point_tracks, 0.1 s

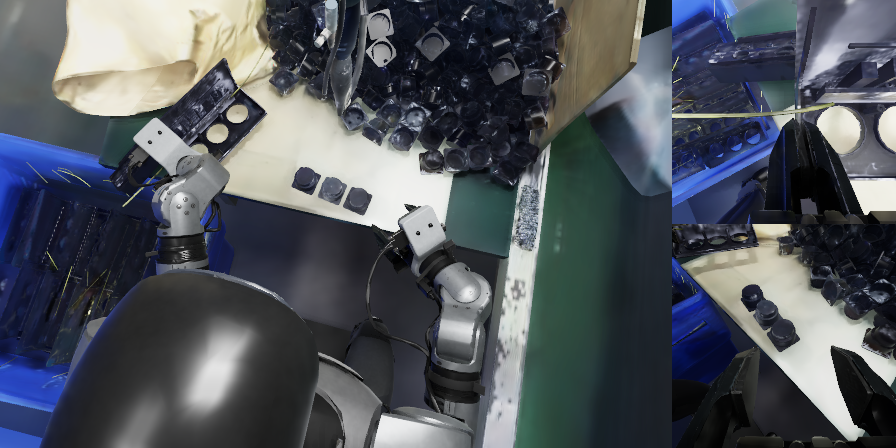R 89 -7 673, -47 -59 65, 84 -53 12, 56. L -266 -100 739, -49 -22 84, 65 -74 18, 2. Camera 757, -1 -23 -97
0: (440.8, 270.7, 0.594)
1: (372.7, 232.4, 0.668)
2: (412.7, 207.0, 0.678)
10: (195.9, 173.9, 0.638)
11: (185.5, 161.0, 0.741)
12: (176.4, 170.1, 0.737)

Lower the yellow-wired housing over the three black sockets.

0: (440.9, 270.7, 0.595)
1: (372.6, 232.5, 0.669)
2: (412.9, 207.0, 0.678)
10: (200.1, 180.3, 0.626)
11: (194.1, 163.2, 0.731)
12: (184.7, 170.6, 0.728)
